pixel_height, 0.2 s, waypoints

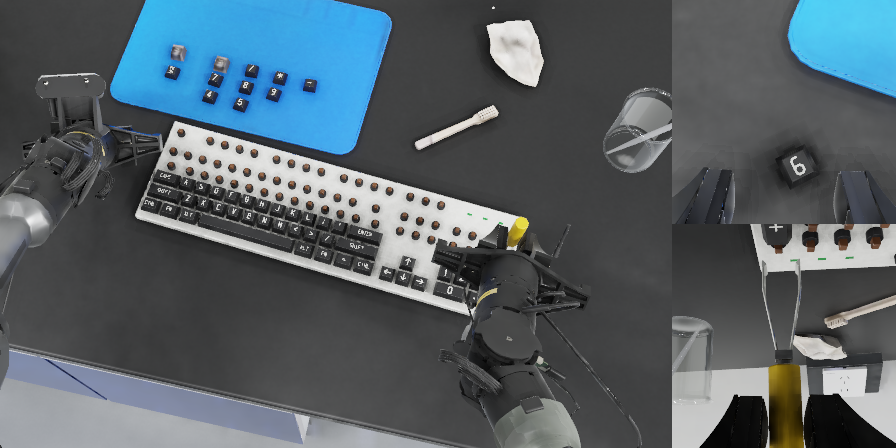R 195 861 317, 24 60 76, -95 0 31, 13. L -296 954 491, -6 80 59, 100 3 7, 38. Camera 990, 0 93 36, 100 0 0

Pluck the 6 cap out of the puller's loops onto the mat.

R510242122499498501487 L106137037515483503499
